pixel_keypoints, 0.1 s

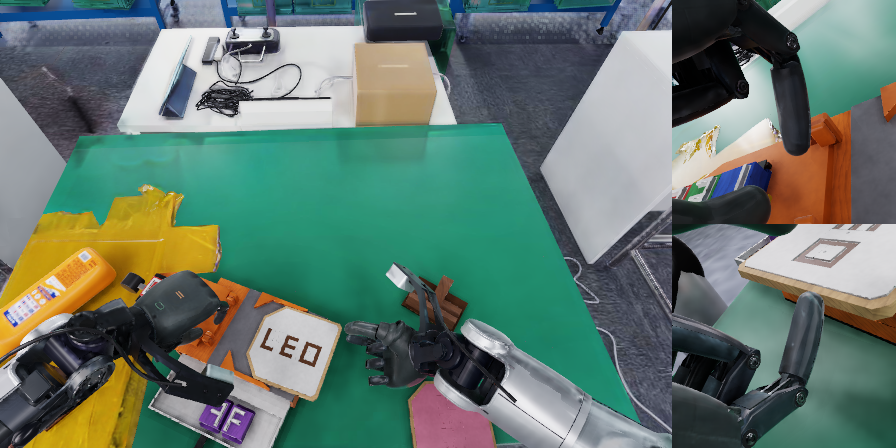R 25 187 654, -99 -1 10, 7 58 81, 29, tips 76 129 62, 55 130 143, 33 95 74, 11 104 76, -11 113 68. L -211 169 640, 4 43 90, -83 52 -21, 20, tips 45 -128 83, 5 -129 146, -10 -96 73, -31 -98 75, -50 -97 68. Camera 734, 1 -59 -81

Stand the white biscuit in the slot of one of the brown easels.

R587670500514656497516673503t500500500i500499500r500500500 L320641498339658511368645503t501500501i500500500m500500500l500500500
